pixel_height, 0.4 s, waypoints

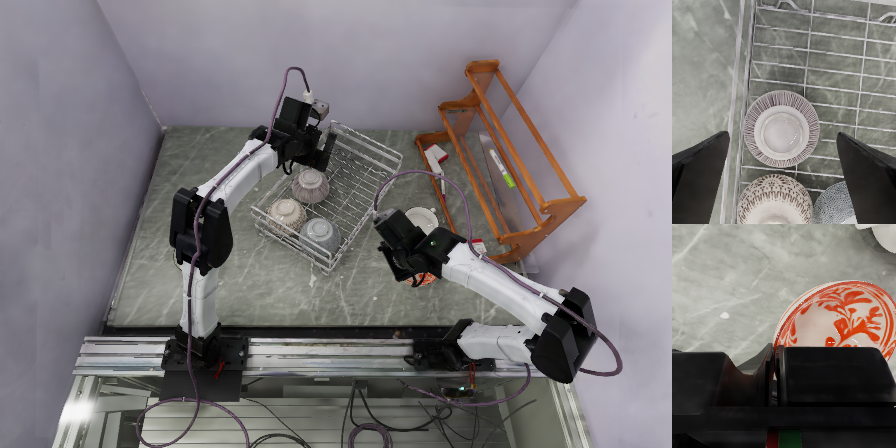R 193 838 376, -8 90 42, 88 -13 45, 4. L -35 770 679, 34 68 65, 89 -2 -45, 91. Camera 957, 4 86 52, 100 -4 0

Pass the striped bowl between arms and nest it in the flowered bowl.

R400272097504502490496 L311159174496499503501
